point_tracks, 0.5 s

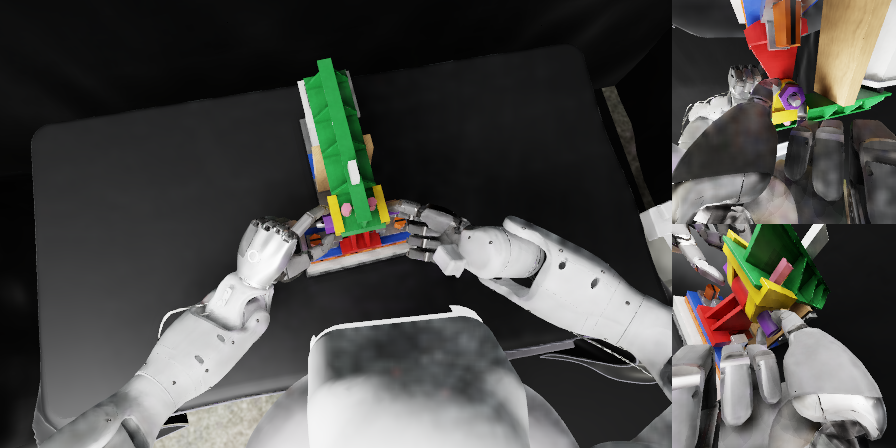R 93 -25 969, -95 -30 10, -1 -28 -96, 21, tips -42 -81 194, -40 -112 195, -23 -78 94, -2 -80 88, 17 -86 79. L -17 -1 969, 71 -46 54, -14 -83 -53, 41, tips -55 71 192, -53 122 193, -27 82 91, -7 83 86, 12 89 76. Camera 1101, 0 -23 -97
0: (456.5, 230.6, 0.957)
1: (388.7, 213.3, 0.988)
2: (390.7, 206.1, 0.949)
3: (-0.042, -0.081, 0.194)
4: (-0.040, -0.112, 0.195)
5: (-0.023, -0.078, 0.094)
6: (-0.002, -0.080, 0.088)
7: (0.017, -0.086, 0.079)
10: (273.3, 257.8, 0.904)
11: (323.5, 208.9, 0.952)
12: (328.8, 237.9, 0.985)
13: (-0.055, 0.071, 0.192)
14: (-0.053, 0.122, 0.193)
15: (-0.027, 0.082, 0.091)
16: (-0.007, 0.083, 0.086)
17: (0.012, 0.089, 0.076)

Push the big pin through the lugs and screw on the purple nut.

0: (456.5, 230.5, 0.957)
1: (388.8, 212.6, 0.984)
2: (390.5, 206.9, 0.953)
3: (-0.042, -0.081, 0.195)
5: (-0.022, -0.078, 0.094)
10: (269.2, 250.7, 0.898)
11: (320.6, 206.1, 0.956)
12: (328.2, 239.4, 0.978)
13: (-0.055, 0.072, 0.191)
14: (-0.053, 0.122, 0.192)
